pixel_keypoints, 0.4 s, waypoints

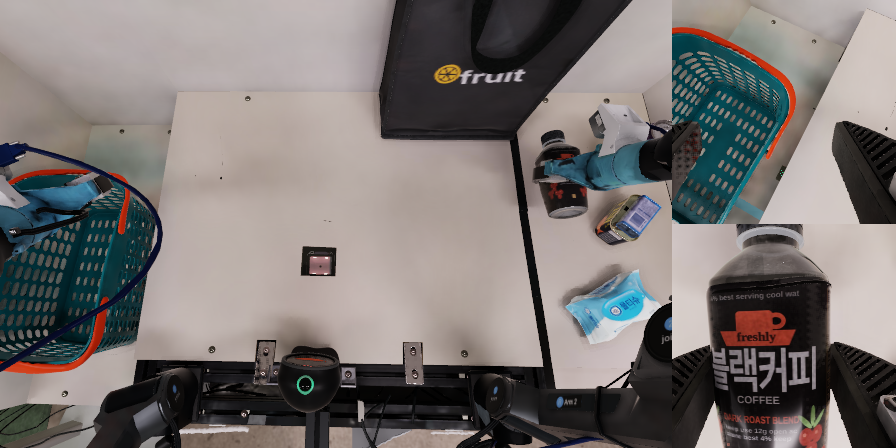R 420 -85 645, -3 -1 100, 100 6 3, 66. L -412 -38 527, -27 -31 91, 90 -43 11, 89. Camera 844, -1 -28 -96

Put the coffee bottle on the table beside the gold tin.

R774441583717441569738447566 L188499500268440501196486500
